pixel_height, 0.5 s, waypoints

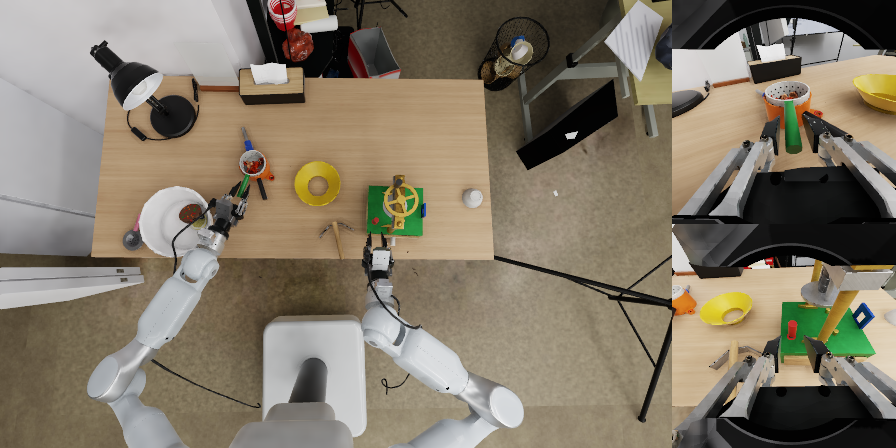R 125 1003 95, 3 55 84, 100 0 -4, 34. L -306 1069 266, 33 29 90, 94 0 -34, 32. Camera 1127, 0 99 13, 100 0 0

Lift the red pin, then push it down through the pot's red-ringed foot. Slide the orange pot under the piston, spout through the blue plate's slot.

R376235123500500500499 L239190089500497503502
